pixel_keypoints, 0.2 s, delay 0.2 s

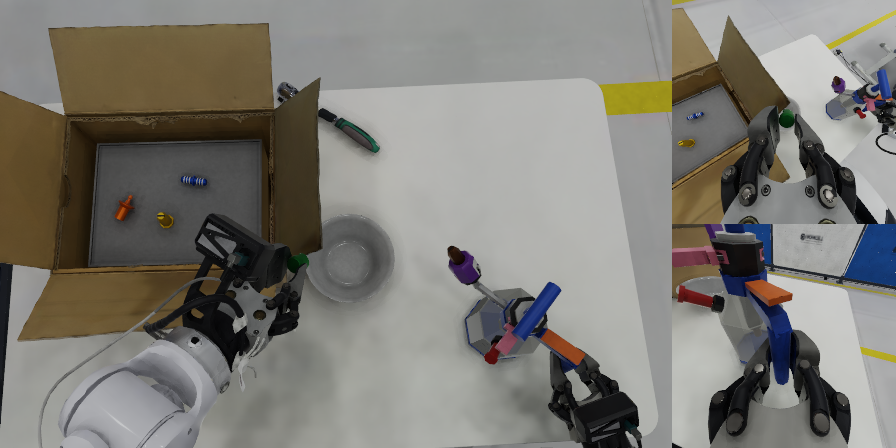R 315 181 852, -33 -88 34, 94 -35 2, 18. L -48 48 690, 55 -54 63, 82 47 -32, 19. Camera 970, 0 -25 -97

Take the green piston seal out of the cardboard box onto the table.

R764822506720696505733689505 L477787528528676552513666540
